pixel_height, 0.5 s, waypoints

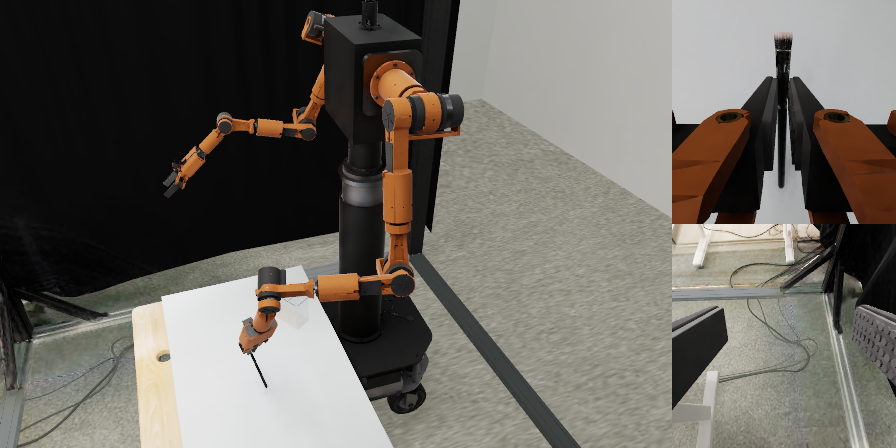R -619 990 1663, -71 67 -21, -29 0 96, 73. L -237 1112 1015, -27 87 41, 82 -2 58, 7. Base. Camera 1218, 0 56 83, 100 0 0

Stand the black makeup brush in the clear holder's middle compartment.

R166190228500500500500 L253330153554506537493
